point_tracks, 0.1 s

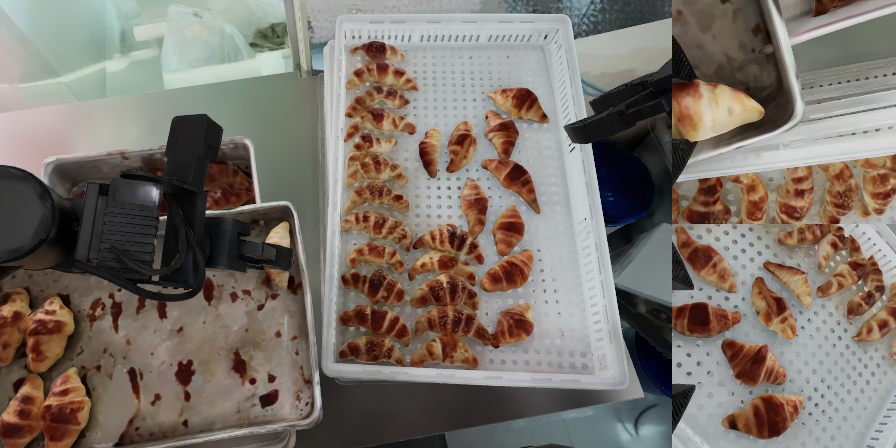R 333 -138 656, -42 14 90, 71 -56 42, 63. L -85 49 657, 39 19 90, 92 2 -40, 36. Camera 921, 0 -36 -93
0: (678.2, 85.4, 0.548)
1: (568.7, 136.0, 0.638)
2: (599.8, 106.4, 0.673)
10: (218.8, 247.2, 0.549)
11: (291.1, 261.4, 0.646)
12: (255.3, 259.6, 0.668)

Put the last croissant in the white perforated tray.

0: (678.1, 85.4, 0.548)
1: (568.6, 136.1, 0.638)
2: (599.7, 106.4, 0.673)
10: (225.8, 230.7, 0.518)
11: (300.7, 247.6, 0.615)
12: (263.8, 245.8, 0.637)
